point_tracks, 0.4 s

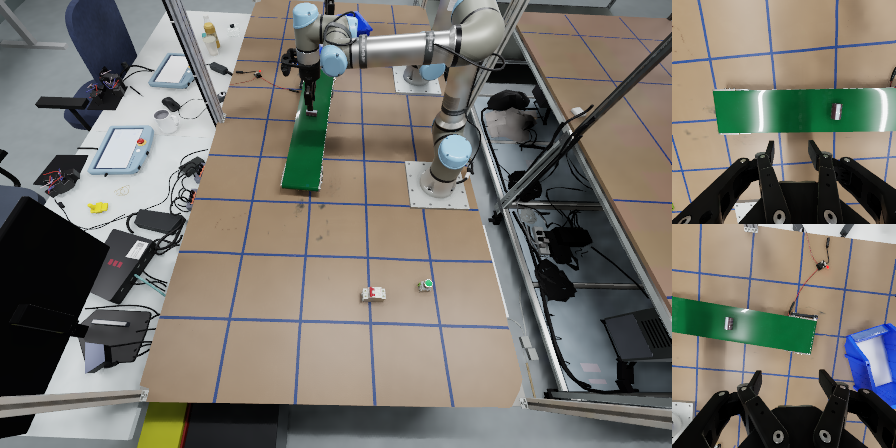R -34 -859 1224, -9 47 88, -10 -88 46, 87. L -96 -466 1104, -3 48 88, 8 -87 48, 55. Camera 1015, 4 -48 -88
0: (330.2, -9.2, 1.119)
1: (329.2, 31.1, 1.200)
2: (327.1, 17.2, 1.249)
10: (309.7, 74.6, 0.999)
11: (312.4, 97.4, 1.122)
12: (310.0, 110.2, 1.086)

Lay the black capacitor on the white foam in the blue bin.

10: (310.2, 73.6, 0.944)
11: (312.9, 97.7, 1.067)
12: (310.3, 111.2, 1.031)
